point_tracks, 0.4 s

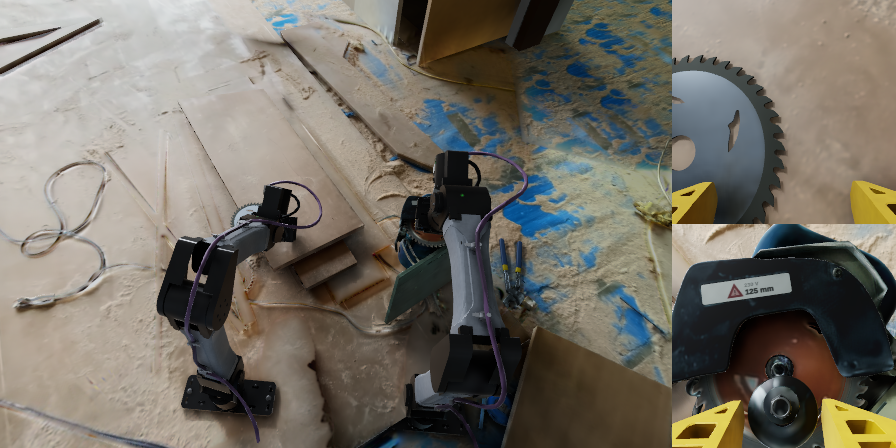R 217 -5 877, 9 11 99, 99 14 -10, 35. L -164 3 1075, -10 -7 99, 99 9 10, 63. Camera 956, 1 -56 -83
0: (445.5, 214.1, 0.758)
1: (422.7, 219.7, 0.879)
2: (448.3, 223.2, 0.874)
10: (271.9, 228.6, 0.956)
11: (290.2, 226.6, 1.079)
12: (259.1, 223.8, 1.071)

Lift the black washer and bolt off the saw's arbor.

0: (446.9, 208.9, 0.745)
1: (425.6, 210.7, 0.867)
2: (449.3, 214.1, 0.862)
10: (273.3, 221.5, 0.943)
11: (292.2, 216.7, 1.065)
12: (260.7, 214.7, 1.058)
